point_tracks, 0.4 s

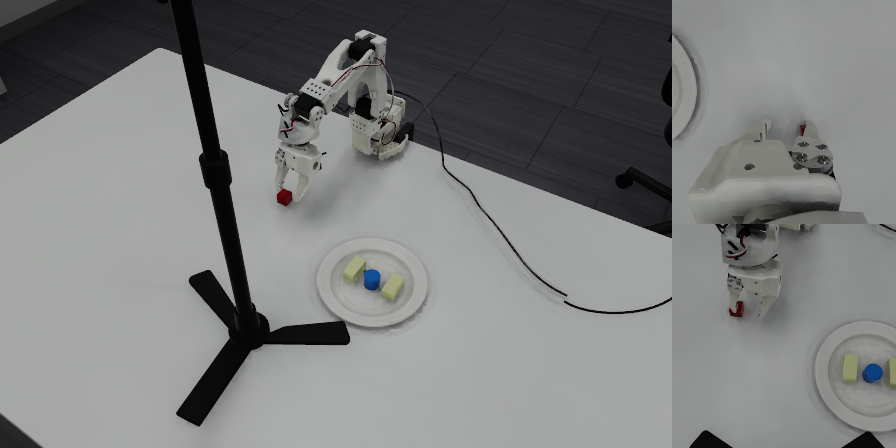R -77 -55 945, -17 81 56, -81 -44 39, 33. Camera 712, 0 -68 -73
0: (299.8, 127.0, 0.877)
1: (302.6, 198.2, 0.935)
2: (278.4, 185.1, 0.955)

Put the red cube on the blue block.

0: (298.1, 119.8, 0.910)
1: (298.0, 188.7, 0.968)
2: (274.1, 175.0, 0.987)
